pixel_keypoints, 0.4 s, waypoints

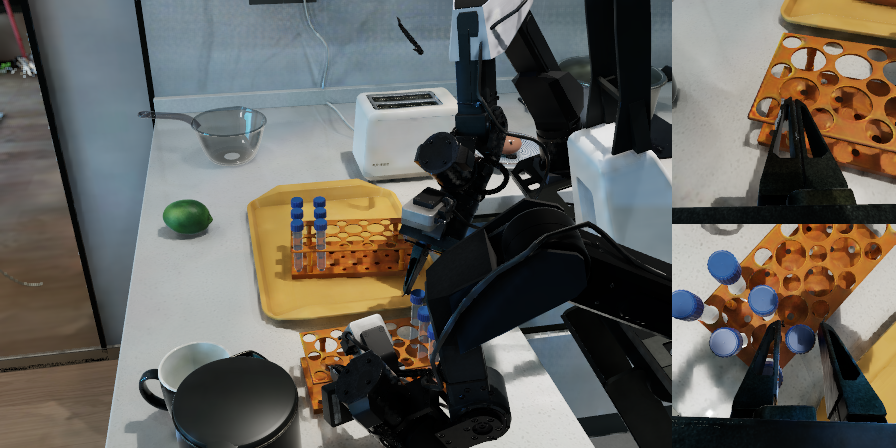R 114 91 916, -40 91 -7, -80 -31 52, 25. L 1 185 842, -46 -17 87, 88 -21 43, 0. Camera 658, 0 -86 -51

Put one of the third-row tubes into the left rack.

R618475496596602497571586495 L556790506513729507499737507
